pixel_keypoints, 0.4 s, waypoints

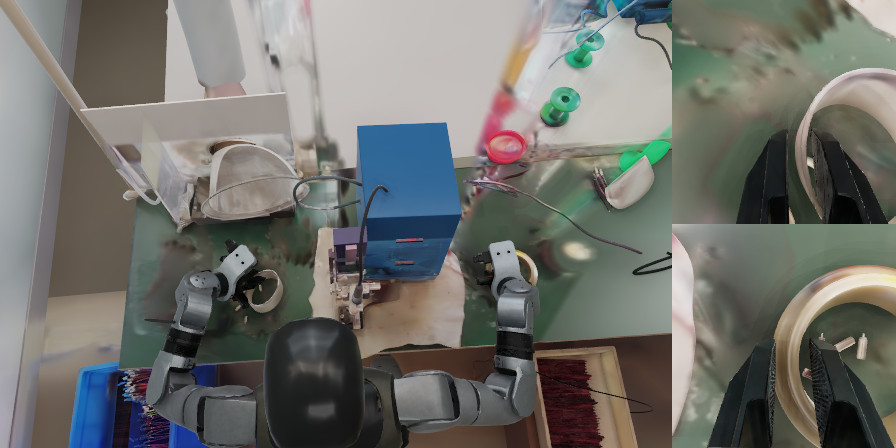R 334 106 1050, 1 -19 98, 98 -18 -4, 17. L -162 112 1050, 58 -6 81, 62 68 -39, 11. Camera 1050, -2 -34 -94

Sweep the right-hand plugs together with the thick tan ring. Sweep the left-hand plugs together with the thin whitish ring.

R677597500652572499661569500 L382594499428586501423576497
